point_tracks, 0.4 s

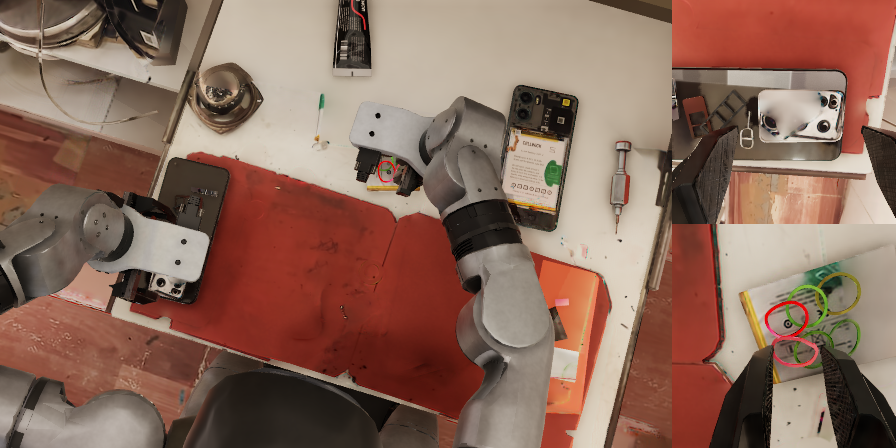R 77 -61 938, -26 11 96, 31 -93 20, 25. L -181 41 885, 26 25 93, -23 95 -19, 71. Camera 932, 0 -19 -98
0: (446.5, 148.0, 0.823)
1: (398.8, 187.8, 0.933)
2: (410.5, 151.3, 0.942)
10: (107.2, 235.8, 0.773)
11: (153.8, 304.1, 0.877)
12: (176.8, 221.5, 0.894)

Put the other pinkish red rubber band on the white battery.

0: (447.0, 148.0, 0.821)
1: (397.7, 193.9, 0.931)
2: (413.5, 145.3, 0.942)
10: (107.5, 235.6, 0.773)
11: (154.1, 303.8, 0.877)
12: (177.0, 221.5, 0.894)
